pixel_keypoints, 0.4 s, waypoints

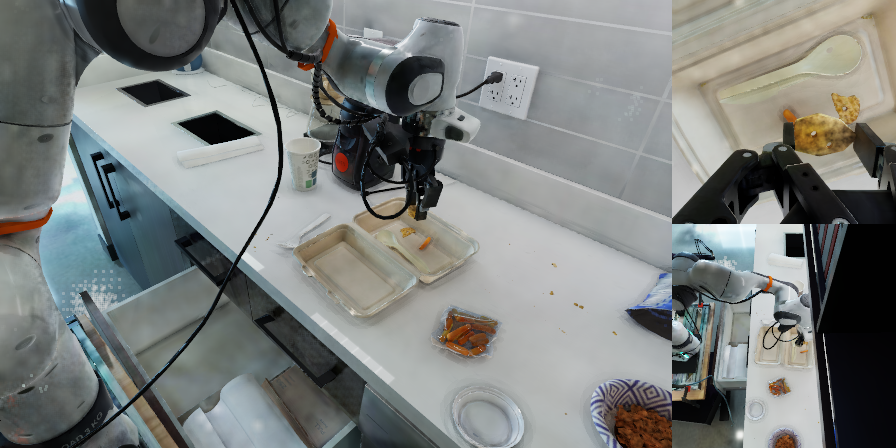R 160 -31 873, 0 82 57, -24 -56 79, 49. Camera 576, 0 -81 -58

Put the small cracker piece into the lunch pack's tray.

R576406563576494564564471554
